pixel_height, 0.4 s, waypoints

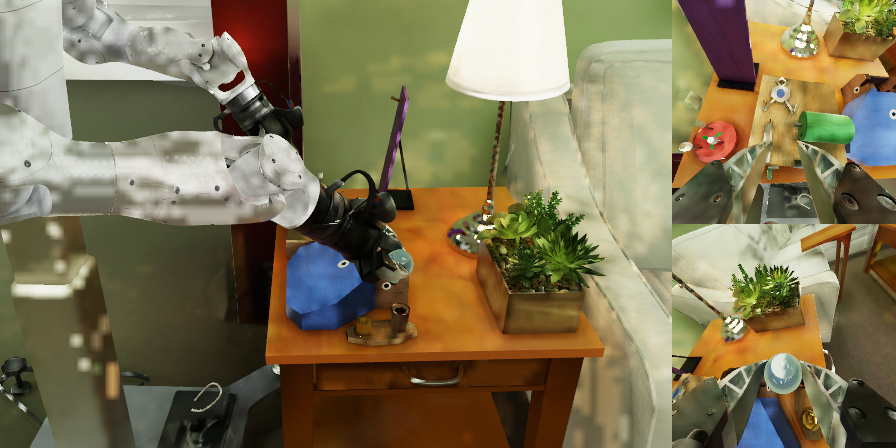R 98 545 856, 69 65 33, 10 37 -93, 46. L -69 572 1217, 57 82 -10, 3 -14 -99, 32. Camera 681, 0 49 87, 100 0 0

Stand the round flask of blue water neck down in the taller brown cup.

R400273119461483486488 L295181098516507499501
